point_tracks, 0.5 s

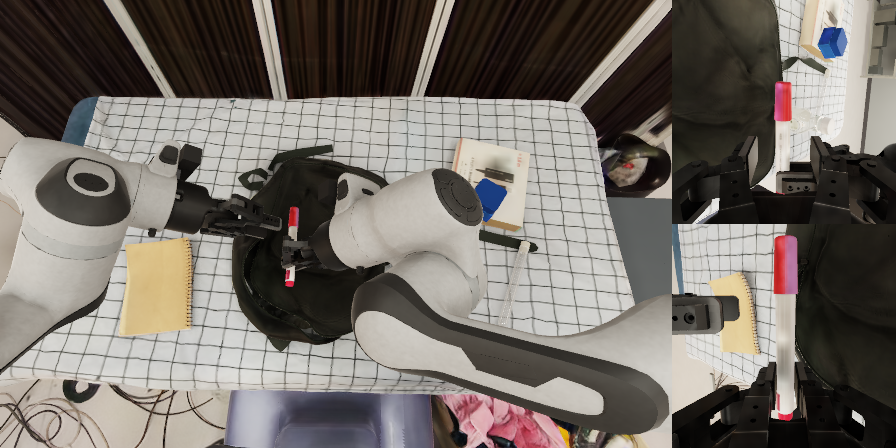R -69 64 635, -60 28 74, 80 23 56, 14. L -121 5 630, 78 23 58, 62 -28 -73, 42. Camera 835, -1 -36 -93
0: (338.3, 244.4, 0.546)
1: (286.4, 259.8, 0.626)
2: (303.6, 263.2, 0.645)
10: (192.1, 209.1, 0.560)
11: (273.1, 221.5, 0.607)
12: (255.5, 231.7, 0.652)

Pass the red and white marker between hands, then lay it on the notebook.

0: (338.3, 244.2, 0.546)
1: (289.9, 260.4, 0.629)
2: (300.3, 262.5, 0.641)
10: (220.3, 218.3, 0.586)
11: (295.3, 229.8, 0.634)
12: (277.9, 238.5, 0.677)
